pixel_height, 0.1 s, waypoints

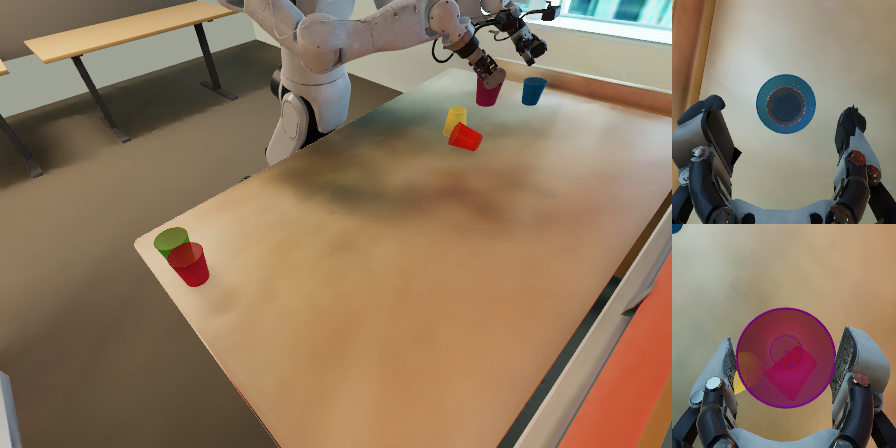R 409 405 1019, 70 71 3, 4 1 -100, 80. L 652 462 1293, 56 71 -43, -61 0 -79, 84. Camera 616, -6 67 74, 100 8 0

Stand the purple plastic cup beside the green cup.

R498066263499526499490 L536059155500500500501
